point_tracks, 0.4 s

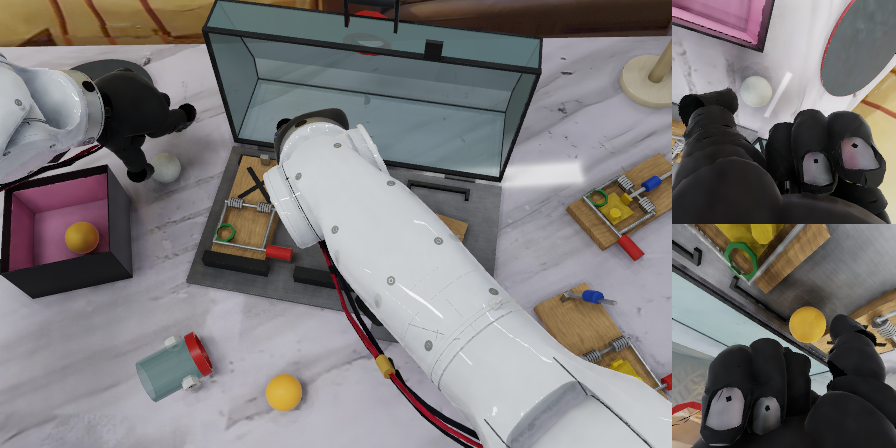R -25 -68 776, 3 47 88, -20 87 -46, 55, tips -70 -99 192, -58 -168 207, -50 -116 104, -25 -109 113, -14 -107 107. L -235 -102 776, 3 48 88, 37 -82 43, 55, tips -34 104 213, -19 164 217, -23 116 122, -2 109 119, 11 106 111. Camera 698, -4 -48 -88
0: (310.0, 110.3, 0.671)
1: (322.6, 146.7, 0.794)
2: (310.1, 195.5, 0.759)
3: (-0.070, -0.099, 0.192)
4: (-0.058, -0.168, 0.207)
5: (-0.050, -0.116, 0.104)
6: (-0.025, -0.109, 0.113)
7: (-0.014, -0.107, 0.107)
10: (119.0, 78.9, 0.670)
11: (165.9, 121.3, 0.792)
12: (136.6, 166.6, 0.760)
13: (-0.034, 0.104, 0.213)
14: (-0.019, 0.164, 0.217)
15: (-0.023, 0.116, 0.122)
16: (-0.002, 0.109, 0.119)
17: (0.011, 0.106, 0.111)

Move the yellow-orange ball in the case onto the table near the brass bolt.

0: (310.5, 120.1, 0.685)
1: (323.0, 153.4, 0.809)
2: (310.2, 203.9, 0.772)
4: (-0.058, -0.167, 0.207)
10: (119.0, 78.9, 0.670)
11: (166.6, 120.4, 0.793)
12: (135.9, 167.7, 0.759)
14: (-0.019, 0.164, 0.216)
